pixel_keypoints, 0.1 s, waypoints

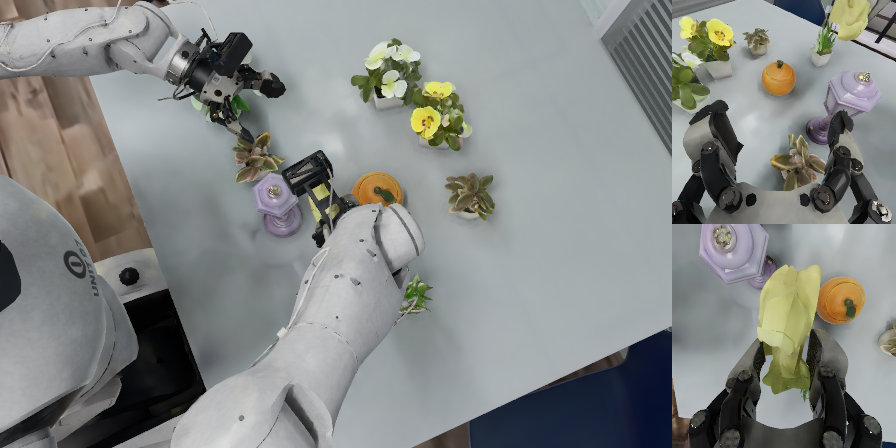R -1 -8 1010, -22 -15 96, 85 -51 12, 42. L -118 -185 1078, 85 51 13, -45 84 -31, 94. Camera 1191, 0 -24 -97

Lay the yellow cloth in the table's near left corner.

R514466515494452516506445510 L385263505421366496461290494
